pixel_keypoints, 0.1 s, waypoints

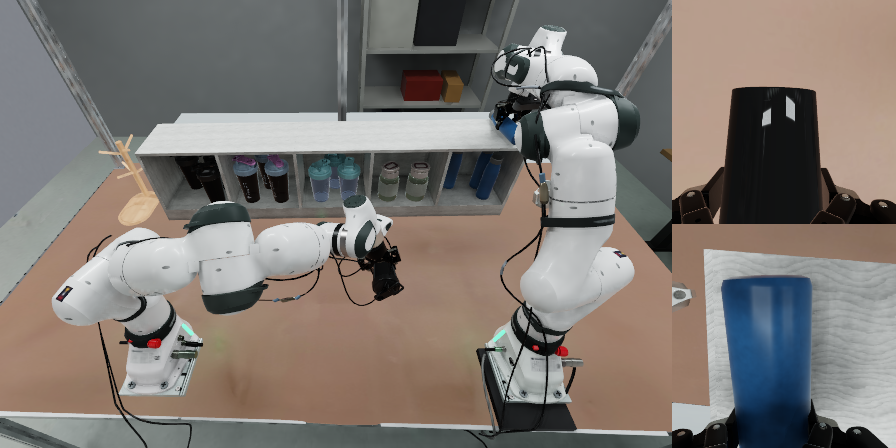R 649 -377 1241, -1 59 81, -99 9 -8, 52. L 173 166 1159, 35 65 67, 94 -27 -23, 77. Camera 967, -1 -71 -70

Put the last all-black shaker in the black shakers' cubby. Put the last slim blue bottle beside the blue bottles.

R682312500671353498663354501 L539539500556566504540571496
